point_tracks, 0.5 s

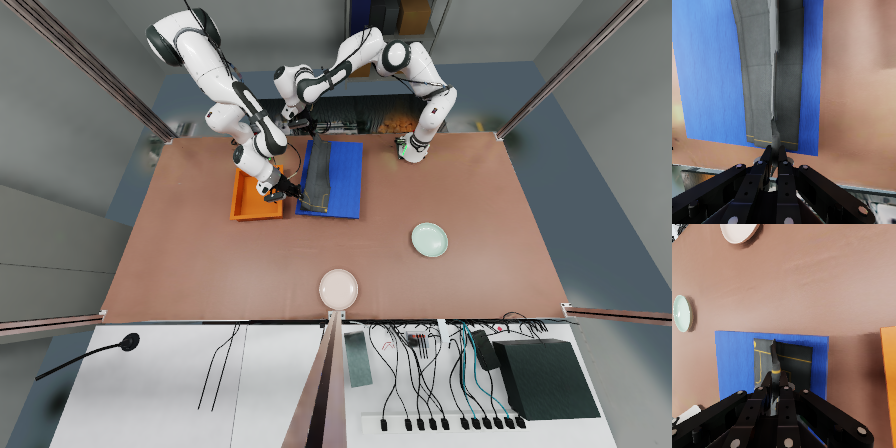R -184 -141 972, 50 35 79, -86 11 49, 12. L -139 -542 1132, 31 35 88, -94 0 33, 11. Camera 1051, -2 -34 -94
0: (283.6, 184.9, 0.877)
1: (302.7, 196.2, 0.964)
2: (298.0, 197.4, 0.980)
10: (303.7, 117.0, 1.025)
11: (310.6, 134.4, 1.137)
12: (315.3, 133.6, 1.126)

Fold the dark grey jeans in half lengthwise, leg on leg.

0: (282.6, 186.6, 0.907)
1: (300.6, 197.5, 0.997)
2: (297.8, 198.2, 1.007)
10: (302.6, 119.8, 1.034)
11: (310.6, 136.7, 1.143)
12: (313.6, 136.1, 1.136)
